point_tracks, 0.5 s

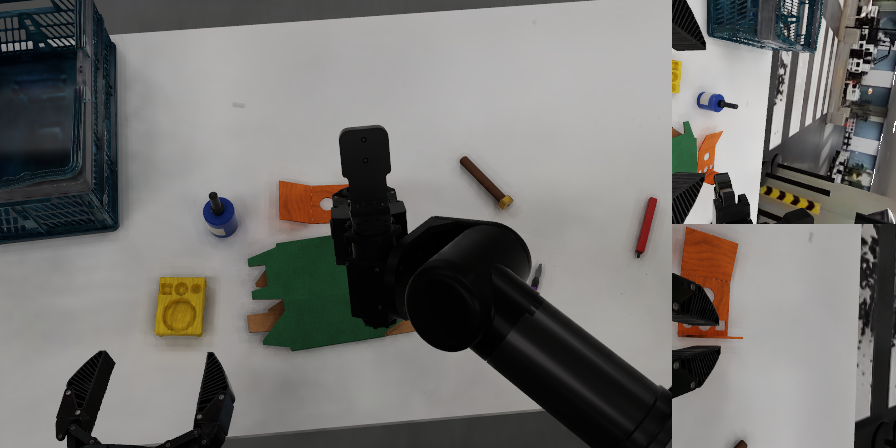R 34 -34 931, -2 -33 94, 100 -9 -1, 18. L -168 122 718, 10 -78 62, 98 -1 -18, 102. Camera 905, 0 -39 -92
0: (369.0, 228.8, 0.818)
1: (348.1, 198.1, 0.931)
2: (378.2, 195.2, 0.931)
10: (128.8, 471.8, 0.644)
11: (222.5, 350.7, 0.708)
12: (104.0, 348.8, 0.729)

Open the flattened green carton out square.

0: (446.5, 218.4, 0.783)
1: (380.6, 234.5, 0.889)
2: (422.5, 196.8, 0.904)
